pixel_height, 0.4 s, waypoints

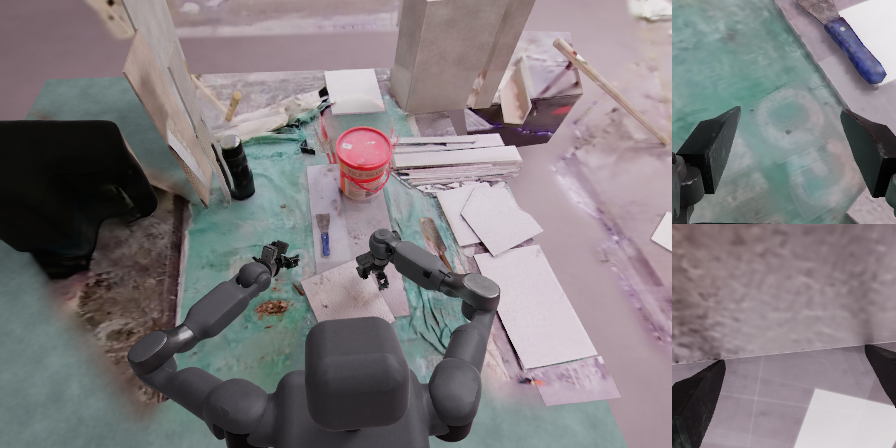R 165 1407 648, 0 100 0, -42 0 91, 88. L -169 1297 716, 27 67 69, 93 1 -38, 66. Camera 1422, 0 84 55, 100 -1 0

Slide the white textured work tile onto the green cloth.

R360283015500480500500 L287258132499525500508
